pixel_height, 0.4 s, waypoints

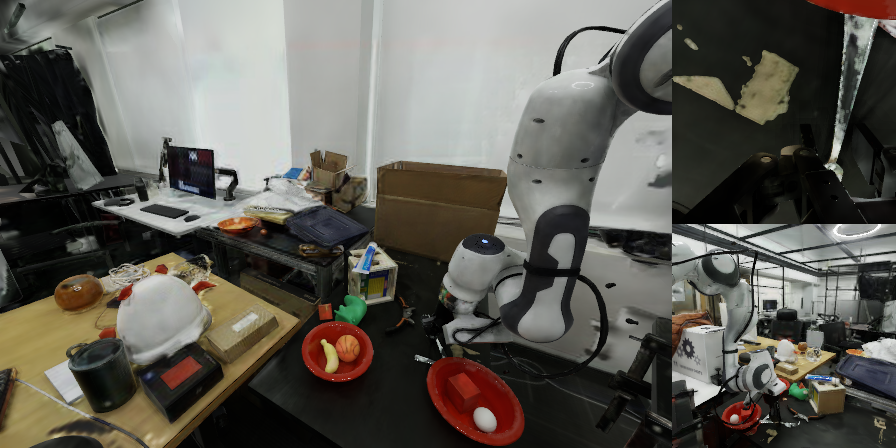R 291 540 524, 1 97 25, -100 2 -4, 31. Camera 563, 0 36 93, 100 -1 0

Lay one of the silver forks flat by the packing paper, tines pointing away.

R437340018499504502501
